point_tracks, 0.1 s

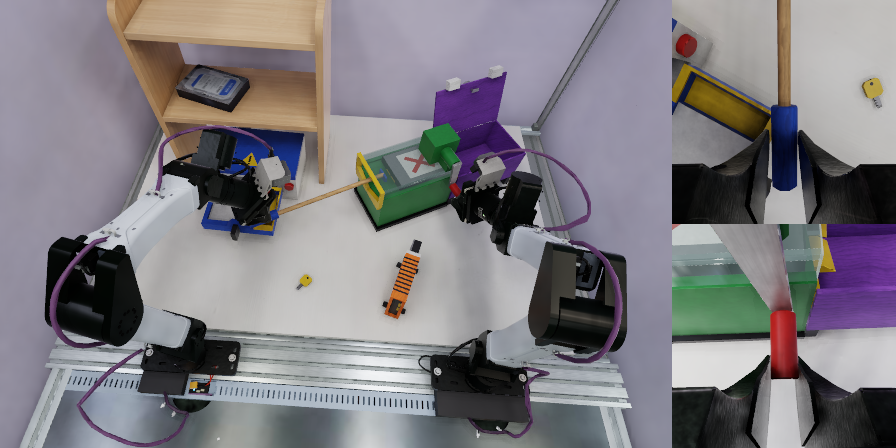R 299 -58 959, -35 -48 80, 93 -29 23, 18. L -156 -24 884, 61 15 78, 40 79 -47, 21. Camera 888, 2 -52 -85
0: (492.0, 224.0, 0.863)
1: (452.1, 202.3, 0.955)
2: (465.6, 198.0, 0.964)
10: (221.8, 203.1, 0.791)
11: (269.5, 220.5, 0.875)
12: (263.8, 206.4, 0.894)

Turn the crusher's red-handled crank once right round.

0: (507.0, 211.0, 0.856)
1: (468.8, 187.6, 0.947)
2: (475.9, 185.2, 0.951)
10: (221.7, 203.2, 0.791)
11: (267.9, 217.0, 0.880)
12: (265.1, 210.1, 0.889)
